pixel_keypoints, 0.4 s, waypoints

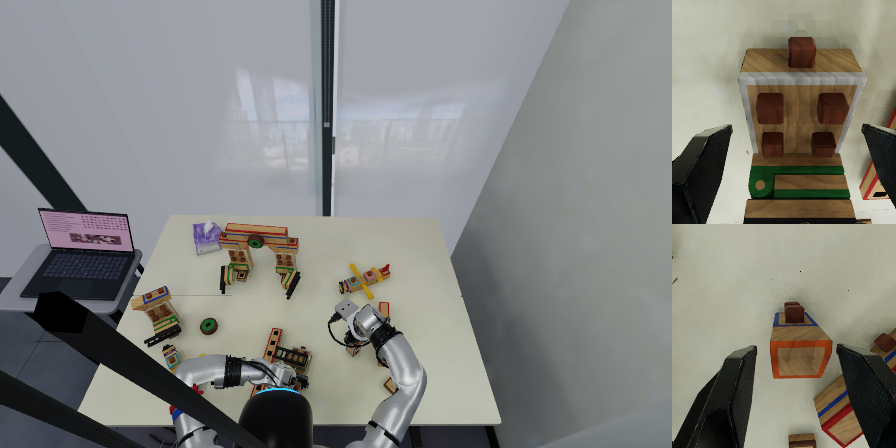R 52 327 938, -18 52 83, 76 -46 46, 47. L -125 432 899, 6 47 88, -96 -20 17, 79. Camera 1000, 2 -68 -73

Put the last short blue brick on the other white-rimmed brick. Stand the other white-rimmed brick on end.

R527656516507683512526660516 L447731518438726516474742515
